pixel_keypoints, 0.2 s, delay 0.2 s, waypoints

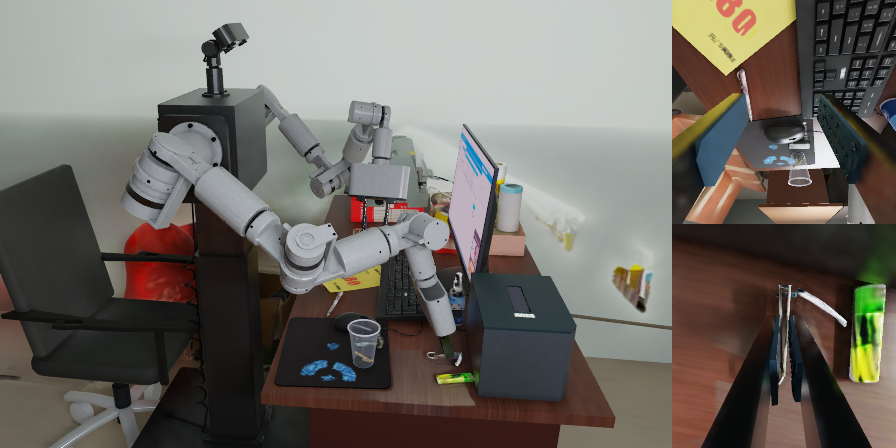R 248 280 1306, 31 88 36, 11 34 -93, 5. L 104 18 1612, -9 100 -1, 97 9 -23, 48. Camera 743, 0 -94 -34

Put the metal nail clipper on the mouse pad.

R597612495610676494613683498 L542445500551511499525508501
